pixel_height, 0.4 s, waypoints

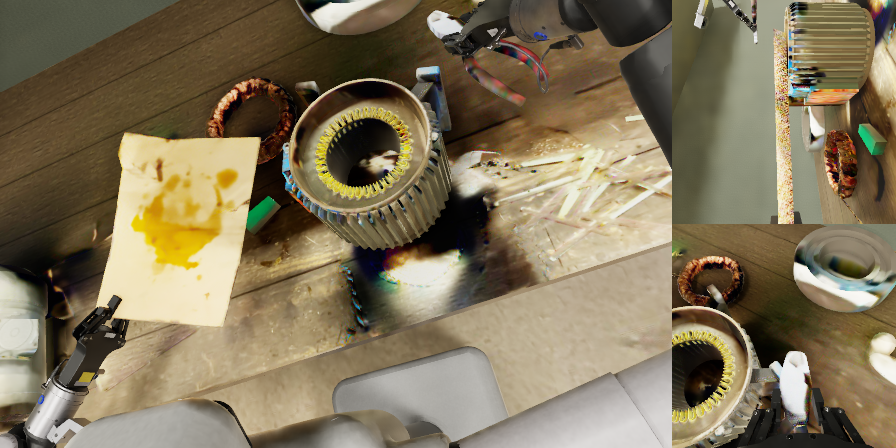R -10 549 451, -52 68 51, 70 0 71, 29. L -574 633 133, 49 1 87, 1 100 -2, 13. Camera 858, -30 90 33, 95 31 0

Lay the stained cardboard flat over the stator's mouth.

R460030309500500500471 L199242239502524500487
